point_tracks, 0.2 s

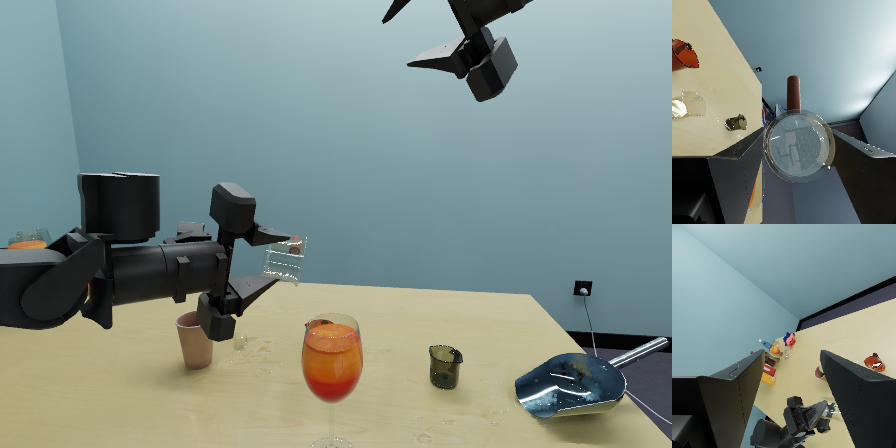R 77 -211 412, -60 4 80, 59 70 40, 50. L -78 46 478, 75 -4 66, 23 -92 -32, 51. Camera 413, 0 -98 -20
0: (506.6, -23.7, 0.316)
1: (387.4, 9.4, 0.398)
2: (419.2, 65.6, 0.426)
10: (183.2, 269.4, 0.399)
11: (282.0, 234.0, 0.466)
12: (272.3, 281.9, 0.489)

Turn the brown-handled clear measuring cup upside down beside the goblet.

0: (506.9, -23.8, 0.315)
1: (387.5, 9.4, 0.398)
2: (419.3, 65.5, 0.426)
10: (186.1, 282.7, 0.403)
11: (285.5, 266.3, 0.475)
12: (264.6, 301.9, 0.498)
